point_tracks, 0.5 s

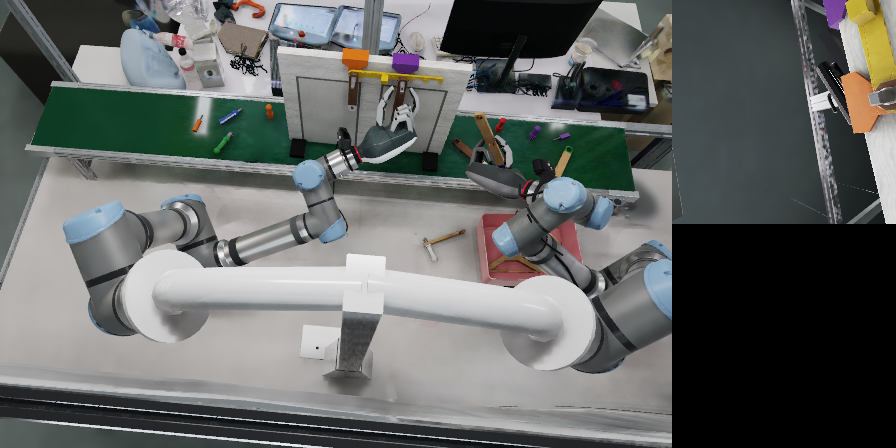R 429 -232 1342, 24 -77 59, -87 11 49, 25, tips -36 109 199, -34 150 201, -24 122 123, -46 121 109, -64 115 91. L 177 -361 1305, 10 -99 -2, 99 10 -2, 40, tips 40 103 198, 36 157 200, 26 121 119, 47 120 105, 66 113 87. Camera 1623, 0 -40 -92
0: (487.5, 171.2, 1.271)
1: (498.2, 139.4, 1.331)
2: (481.8, 142.5, 1.353)
3: (-0.036, 0.109, 0.199)
4: (-0.034, 0.150, 0.201)
5: (-0.024, 0.122, 0.123)
6: (-0.046, 0.121, 0.109)
7: (-0.064, 0.115, 0.091)
10: (396.6, 135.1, 1.307)
11: (412.3, 92.1, 1.305)
12: (390.4, 89.9, 1.306)
13: (0.040, 0.103, 0.198)
14: (0.036, 0.157, 0.200)
15: (0.026, 0.121, 0.119)
16: (0.047, 0.120, 0.105)
17: (0.066, 0.113, 0.087)

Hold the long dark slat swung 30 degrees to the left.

0: (487.5, 171.2, 1.271)
1: (493.6, 140.3, 1.337)
2: (486.2, 141.7, 1.347)
4: (-0.034, 0.149, 0.200)
10: (395.6, 143.3, 1.298)
11: (413.0, 100.1, 1.295)
12: (387.8, 97.6, 1.297)
14: (0.036, 0.157, 0.199)
